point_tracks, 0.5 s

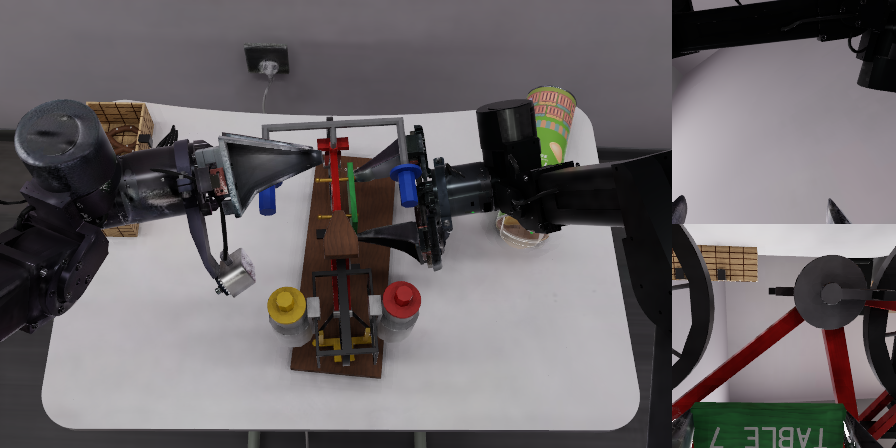R 27 -21 821, -98 15 16, 7 91 -42, 73. L -28 -56 599, 98 -18 11, -13 -14 98, 67. Camera 866, 0 -42 -91
0: (465.0, 189.4, 0.802)
1: (356.7, 170.3, 0.841)
2: (363.1, 242.8, 0.802)
10: (158.5, 182.1, 0.586)
11: (298.5, 154.5, 0.641)
12: (307.6, 159.4, 0.556)

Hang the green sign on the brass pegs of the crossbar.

0: (460.7, 190.2, 0.803)
1: (354.0, 186.7, 0.834)
2: (357.6, 227.1, 0.812)
10: (158.6, 182.4, 0.586)
11: (298.4, 154.4, 0.642)
12: (307.7, 159.5, 0.555)
